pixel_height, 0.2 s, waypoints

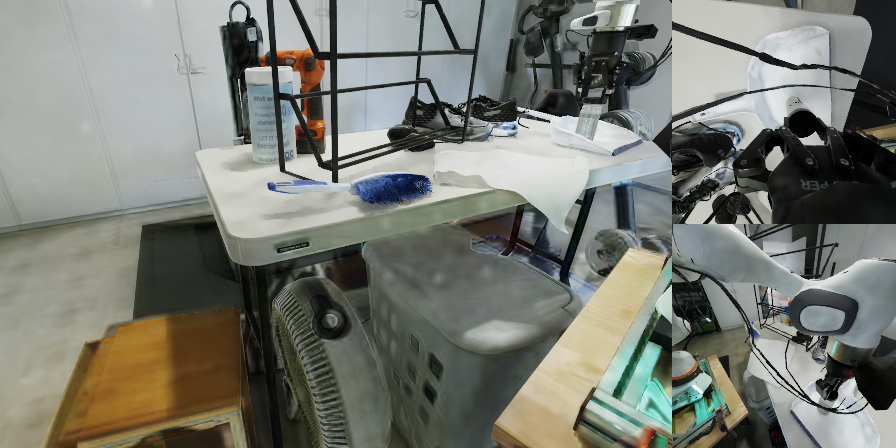R 690 133 1034, 1 100 -1, 46 -2 -89, 49. Camera 253, -1 43 90, 100 1 0

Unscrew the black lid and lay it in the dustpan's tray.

R592095132501496502460
